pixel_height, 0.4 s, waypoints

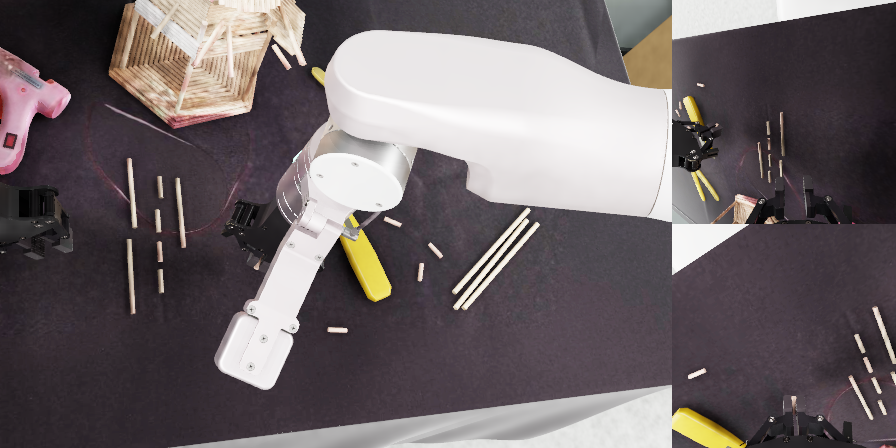R 158 668 251, -4 100 1, -95 -4 32, 3. L -24 621 226, 56 82 8, -81 57 -12, 18. Camera 709, 30 87 38, 95 -32 0

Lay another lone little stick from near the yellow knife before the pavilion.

R194260023502450503497 L045240089500500500501
